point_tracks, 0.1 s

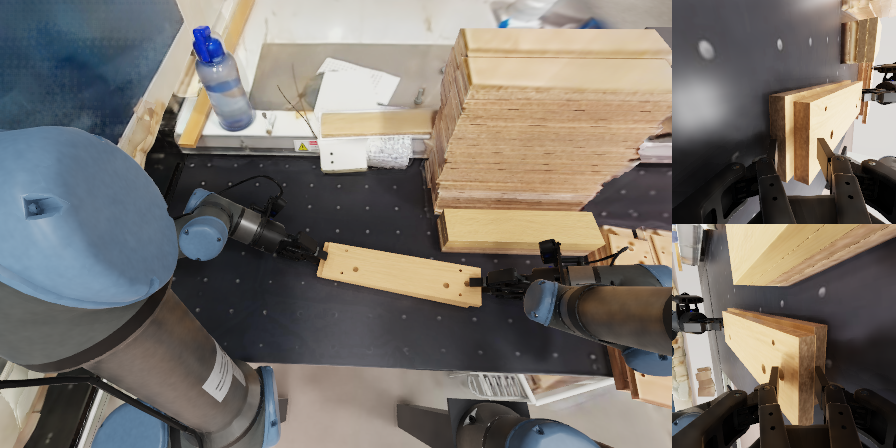R 329 144 714, -82 11 56, 53 50 68, 35. L -42 84 766, 84 41 36, 50 -32 -80, 40. Camera 742, -1 -49 -87
0: (537.5, 285.6, 0.646)
1: (473.9, 281.2, 0.695)
2: (479.0, 289.7, 0.732)
10: (275.7, 239.0, 0.723)
11: (324.8, 254.6, 0.742)
12: (314.0, 260.2, 0.790)

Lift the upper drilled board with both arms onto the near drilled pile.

0: (536.7, 284.4, 0.641)
1: (472.6, 279.9, 0.690)
2: (477.8, 288.4, 0.727)
10: (275.8, 239.0, 0.723)
11: (324.9, 254.6, 0.742)
12: (314.0, 260.2, 0.790)
